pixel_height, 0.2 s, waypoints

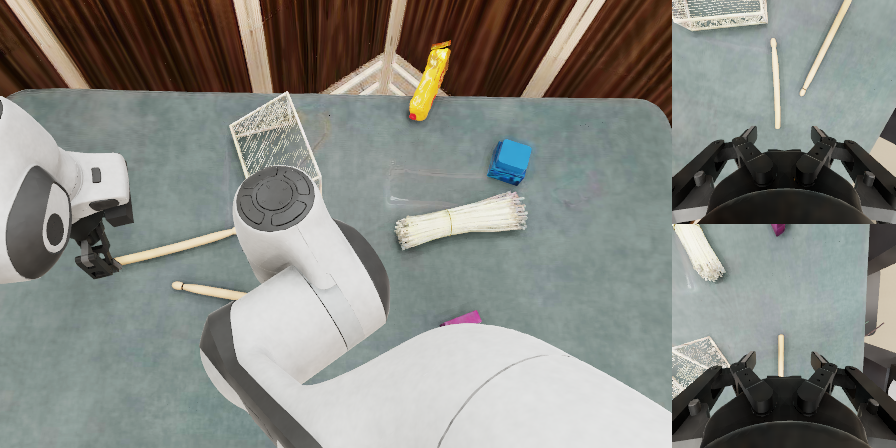R -47 709 183, 0 100 0, -17 0 -99, 85. L -332 706 262, 0 100 1, 25 1 -97, 85. Camera 852, 2 92 38, 100 -2 0

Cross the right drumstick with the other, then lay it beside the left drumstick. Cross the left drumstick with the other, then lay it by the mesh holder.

R284292104499501500500 L117242105499497501500
